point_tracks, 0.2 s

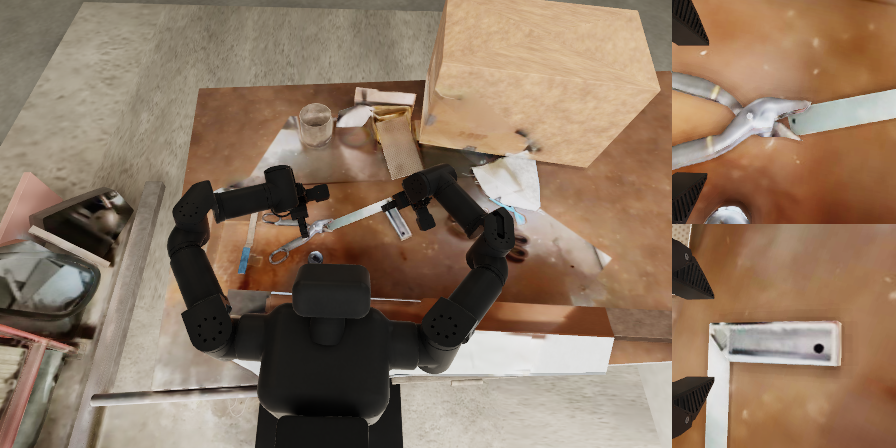R 223 -76 1445, -10 8 99, -91 39 -12, 74. L -119 -12 1411, 5 31 95, 22 92 -32, 108. Camera 1324, 0 -47 -88
0: (404.5, 199.3, 1.326)
1: (406.7, 199.0, 1.450)
2: (384.4, 208.7, 1.439)
10: (299.1, 209.3, 1.298)
11: (306.9, 237.1, 1.391)
12: (300.3, 204.8, 1.432)

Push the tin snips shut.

0: (404.5, 199.3, 1.326)
1: (406.8, 198.9, 1.451)
2: (384.3, 208.7, 1.439)
10: (298.7, 209.3, 1.299)
11: (306.5, 237.1, 1.392)
12: (299.9, 205.0, 1.433)
